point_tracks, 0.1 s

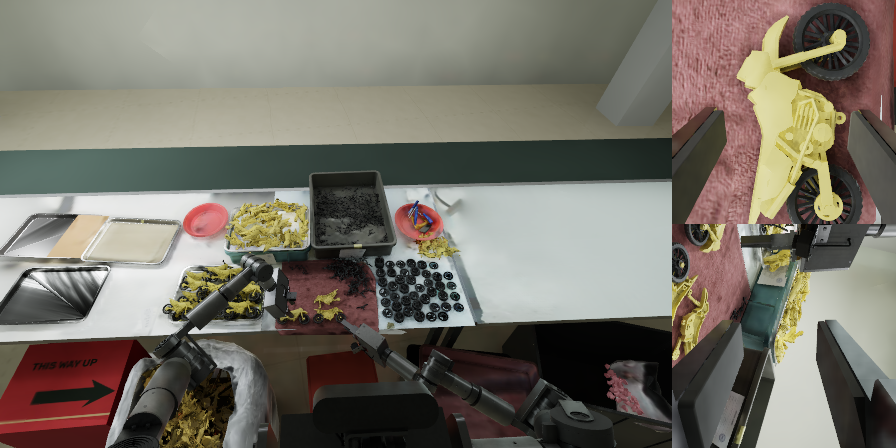R 35 333 1154, -72 -37 59, -26 -64 -72, 28. L -165 314 1307, 36 65 67, 3 71 -70, 48. Camera 1214, 1 -69 -72
0: (375.6, 347.0, 1.083)
1: (348.5, 329.1, 1.171)
2: (345.0, 322.7, 1.137)
10: (276.3, 292.0, 1.227)
11: (291.0, 317.0, 1.284)
12: (292.0, 300.9, 1.331)

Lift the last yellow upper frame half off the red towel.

10: (288.1, 288.1, 1.227)
11: (305.3, 309.4, 1.294)
12: (302.1, 294.1, 1.337)
